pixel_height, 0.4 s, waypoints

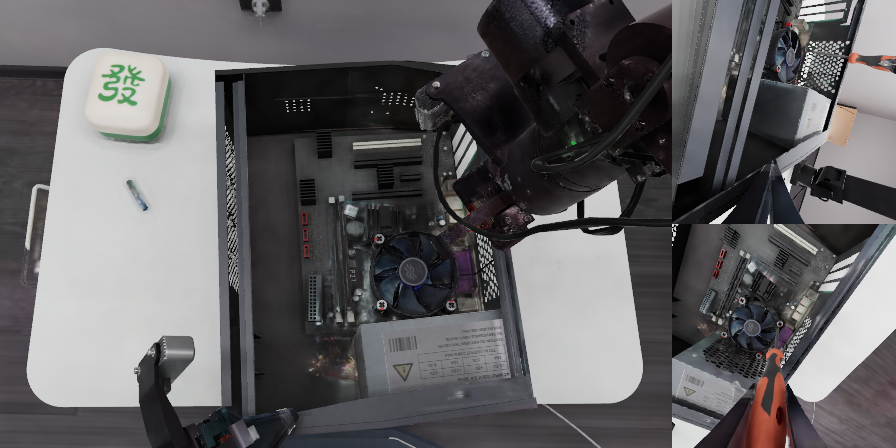R 140 466 145, -8 100 5, 82 4 56, 22. L -37 526 -27, 73 55 40, 47 -83 28, 0. Camera 706, 1 96 27, 100 -1 0

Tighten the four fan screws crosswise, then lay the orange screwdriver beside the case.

R497202237506415495478 L274423160497500509500
